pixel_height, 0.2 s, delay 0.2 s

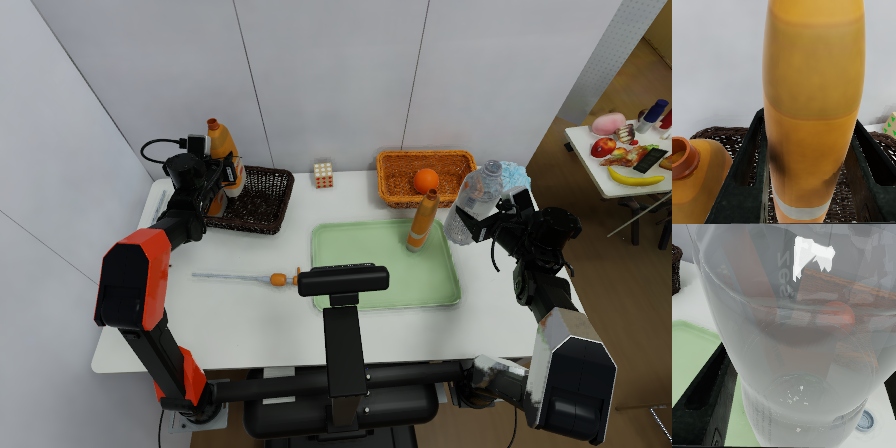R 283 608 453, -45 16 88, 89 0 46, 73. L -292 614 617, 11 18 98, 99 0 -11, 37. Camera 863, -2 83 56, 100 2 0

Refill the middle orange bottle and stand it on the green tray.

R474204254500500500459 L222154254501500500463
